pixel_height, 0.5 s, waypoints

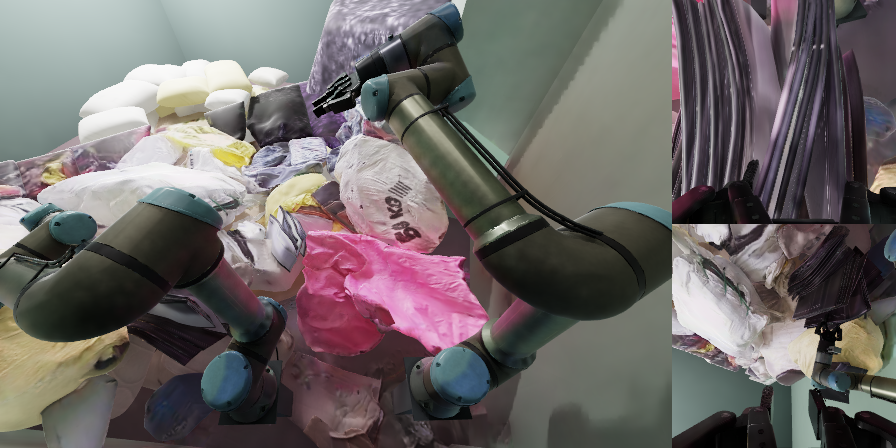R -49 294 603, -87 48 -6, 6 0 -100, 31. L -622 724 339, 33 92 -21, -36 -9 -93, 56. Camera 1016, -2 77 63, 100 3 0

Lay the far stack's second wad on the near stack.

R319108722500500500499 L143291290500500500531
